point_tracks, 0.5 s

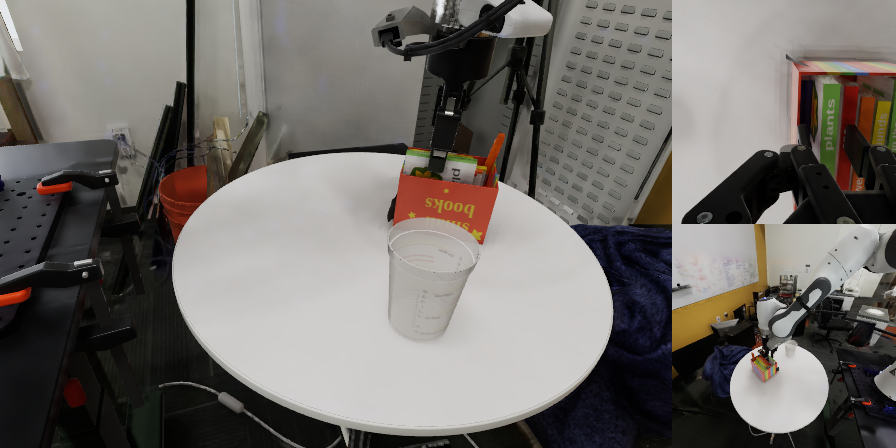R 142 -91 577, -6 82 57, 25 -54 80, 32. Camera 352, 4 -83 -55
0: (457.0, 69.8, 0.509)
1: (436.3, 166.5, 0.556)
2: (438.5, 151.2, 0.598)

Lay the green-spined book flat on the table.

0: (457.6, 75.8, 0.514)
1: (440.1, 167.0, 0.572)
2: (440.7, 161.1, 0.588)
